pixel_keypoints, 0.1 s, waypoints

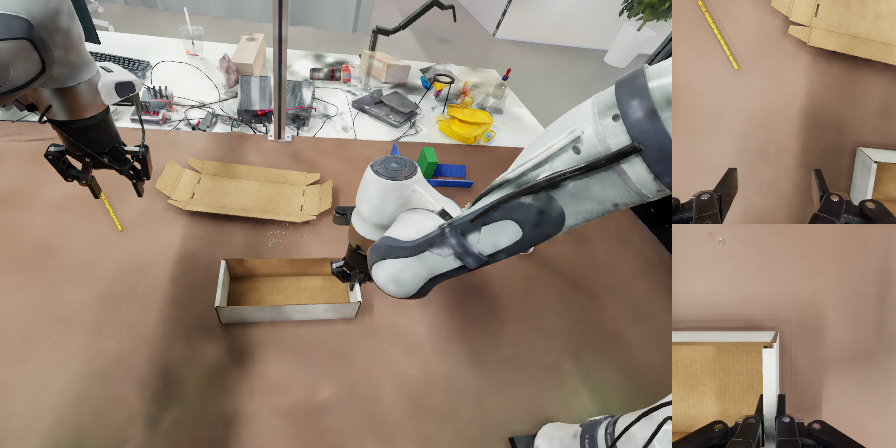R 43 139 756, -12 64 76, 99 0 16, 10. L -391 -59 596, -15 62 77, 97 -5 23, 64. Camera 717, 13 -63 -76

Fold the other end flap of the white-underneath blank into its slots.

R528545501515590502524589500 L219357441283446449225447449
